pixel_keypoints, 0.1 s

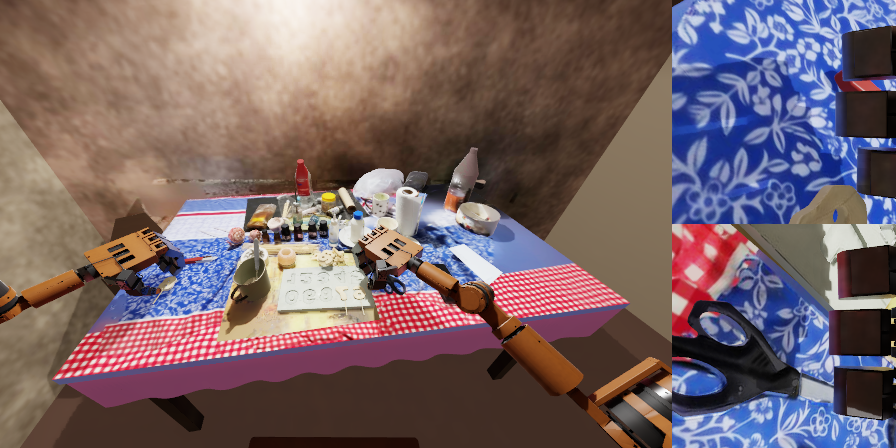R 115 183 757, 1 89 46, -21 45 -87, 42, tips -133 -54 130, -144 -102 127, -120 -130 127, -97 -155 115. L -590 193 765, -21 81 54, -22 -58 79, 49, tips -131 57 132, -152 122 125, -118 141 127, -93 165 116. Base. Camera 637, 1 -82 -57

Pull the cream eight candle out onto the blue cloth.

R537537500535574495534590506t500500500m500500500r501501500 L316546500328575497322596507t500500500i500500500m500500500r500500500 B500500500
